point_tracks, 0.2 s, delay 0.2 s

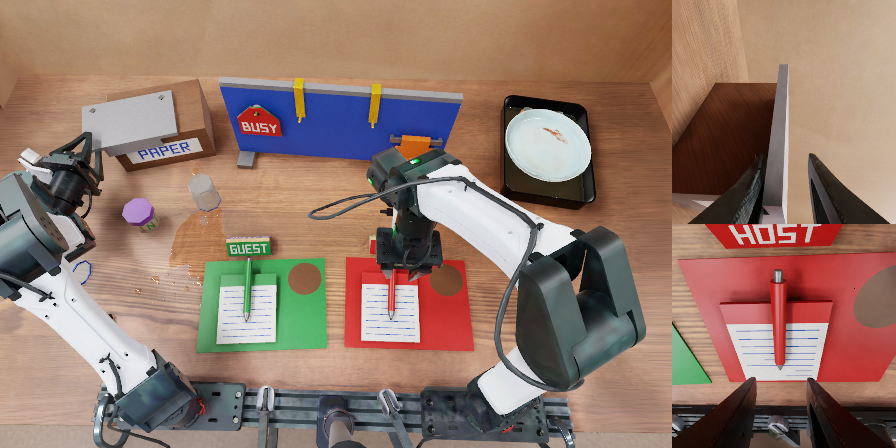R 110 84 744, -2 62 78, 100 6 -2, 35. L -487 -159 851, 13 -86 49, 1 -49 -87, 30. Camera 799, 1 -45 -89
0: (410.7, 230.1, 0.650)
1: (383.8, 271.2, 0.745)
2: (415.6, 273.2, 0.744)
10: (63.2, 193.6, 0.792)
11: (83.6, 135.0, 0.829)
12: (95.9, 151.6, 0.872)

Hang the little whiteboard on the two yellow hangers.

0: (410.6, 230.1, 0.650)
1: (383.8, 271.2, 0.745)
2: (415.6, 273.2, 0.744)
10: (64.0, 193.6, 0.794)
11: (83.5, 135.1, 0.831)
12: (96.0, 151.9, 0.875)
